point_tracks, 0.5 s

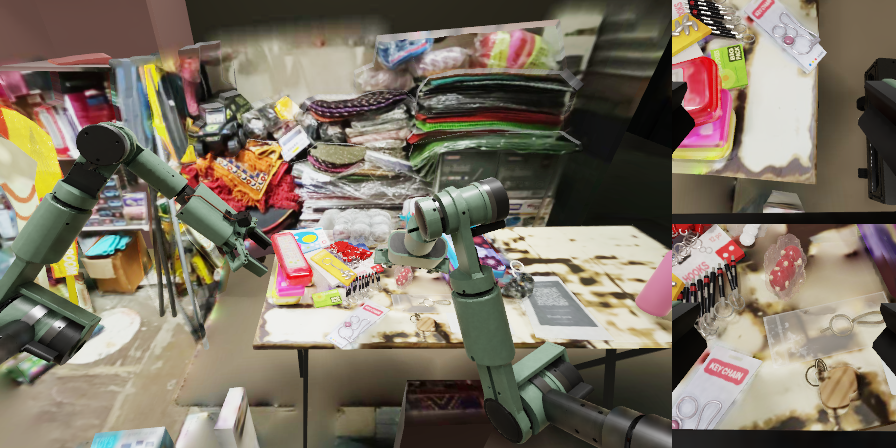R 166 96 729, 14 31 94, 98 12 -19, 75. L -145 74 670, 64 62 45, 8 53 -84, 75. Base. Camera 626, 0 -85 -53
0: (413.7, 254.5, 0.616)
1: (388.0, 263.4, 0.737)
2: (430.7, 269.3, 0.720)
10: (221.0, 223.4, 0.616)
11: (264.3, 274.2, 0.630)
12: (269.2, 245.7, 0.711)
base: (0.000, 0.000, 0.000)

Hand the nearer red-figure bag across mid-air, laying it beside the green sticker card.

0: (407.4, 266.7, 0.701)
1: (386.8, 273.2, 0.821)
2: (421.0, 278.2, 0.806)
10: (221.1, 223.4, 0.616)
11: (264.3, 274.3, 0.630)
12: (269.2, 245.7, 0.711)
